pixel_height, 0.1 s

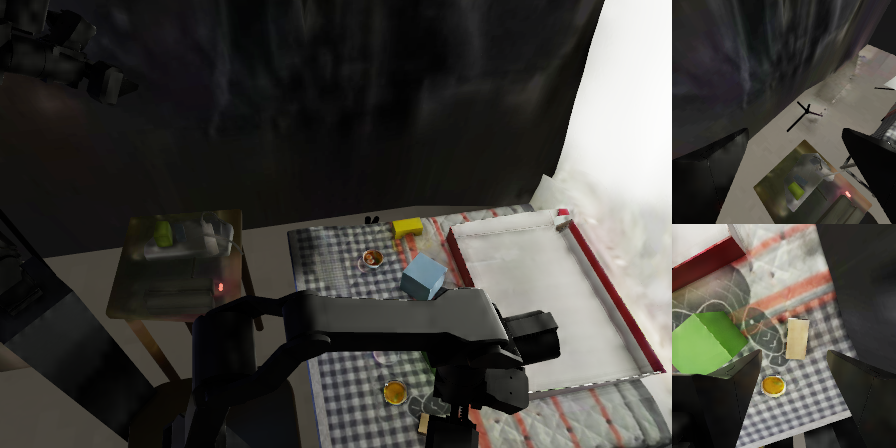R 165 680 223, 10 99 -3, -24 0 -97, 60. L -400 477 740, 45 63 63, 81 0 -58, 86. Camera 769, 0 77 64, 100 0 0

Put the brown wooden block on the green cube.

R444417065500505501499 L116078292500500500501
